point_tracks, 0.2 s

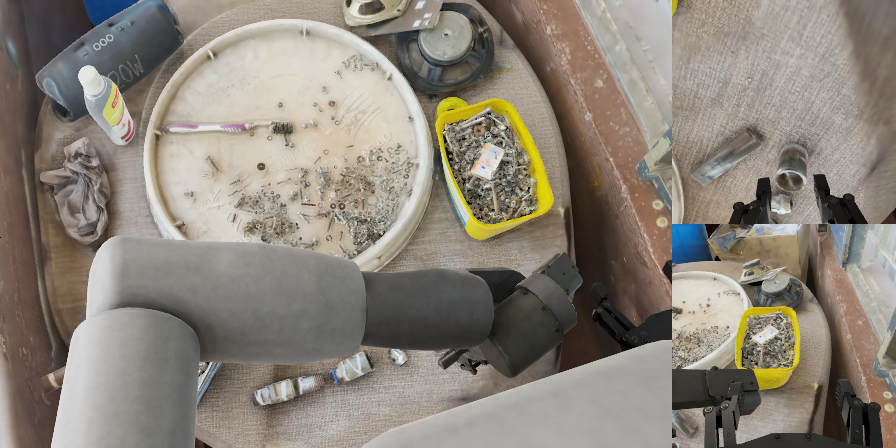R 302 59 713, -27 -76 59, 96 -27 10, 72. L 135 140 868, -9 21 97, 56 82 -13, 34. Camera 915, 0 -33 -94
0: (706.8, 390.4, 0.642)
1: (594.6, 296.2, 0.709)
2: (679.0, 270.5, 0.718)
10: (474.4, 332.6, 0.751)
11: (459.8, 357.5, 0.864)
12: (434.0, 320.1, 0.871)

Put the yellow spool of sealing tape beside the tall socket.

0: (707.0, 390.0, 0.642)
1: (594.7, 295.9, 0.709)
2: (679.1, 270.1, 0.718)
10: (472.2, 324.7, 0.721)
11: (469.2, 365.2, 0.831)
12: (424.4, 299.0, 0.844)
